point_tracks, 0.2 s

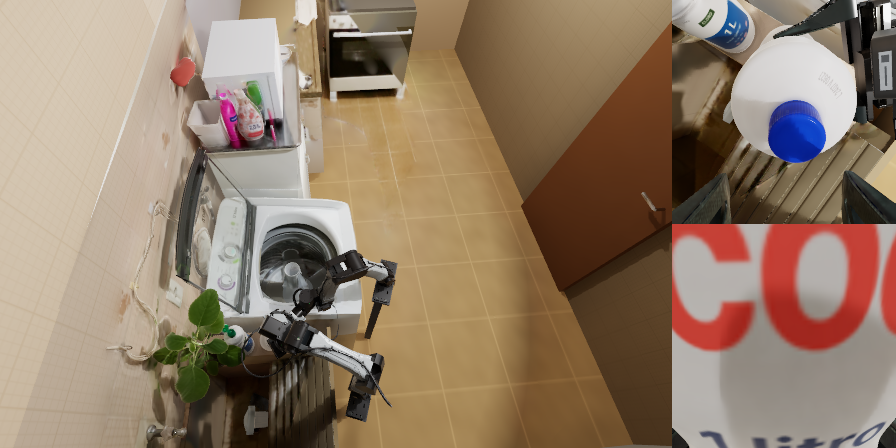R -227 430 1288, -64 61 -47, -71 -71 4, 77. L -180 393 1138, -32 35 88, 78 -44 45, 56. Camera 1939, 0 -52 -85
0: (298.1, 313.8, 1.343)
1: (285.2, 346.3, 1.286)
2: (267.4, 327.9, 1.289)
10: (289.3, 339.4, 1.032)
11: (291.8, 334.5, 1.155)
12: (272.7, 347.9, 1.121)

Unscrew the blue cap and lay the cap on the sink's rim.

0: (298.0, 313.5, 1.343)
1: (283.2, 343.9, 1.286)
2: (269.4, 330.1, 1.290)
10: (288.6, 335.4, 1.038)
11: (291.5, 332.0, 1.160)
12: (272.5, 344.6, 1.127)
